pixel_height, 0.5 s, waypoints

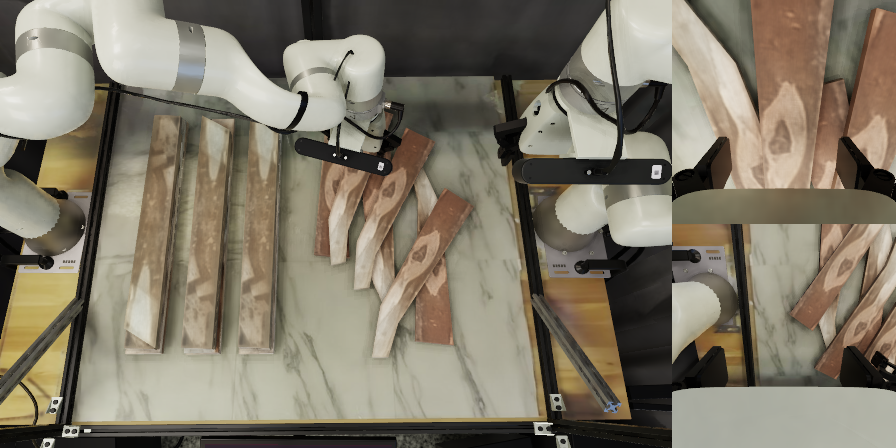R 298 654 346, 0 100 0, -100 0 1, 88. L 40 888 486, 2 100 -1, 96 -3 -30, 86. Camera 954, -1 94 34, 100 1 0

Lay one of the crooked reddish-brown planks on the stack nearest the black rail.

R534158300500500500501 L360160023499501501501
